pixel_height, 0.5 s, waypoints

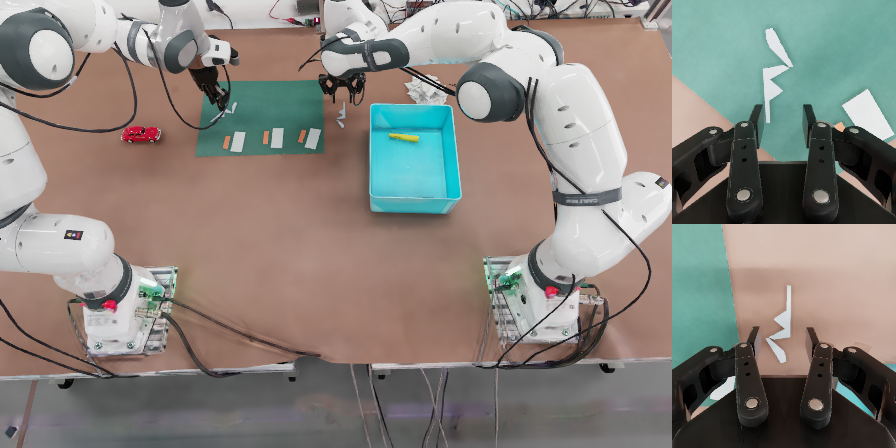R 2 966 895, 0 100 -1, 100 0 2, 46. L -385 957 875, 0 100 0, 75 0 -66, 36. Camera 1028, -2 90 43, 100 2 0

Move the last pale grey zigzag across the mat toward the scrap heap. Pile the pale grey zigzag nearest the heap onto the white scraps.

R342106031501501499495 L219108039499500501505
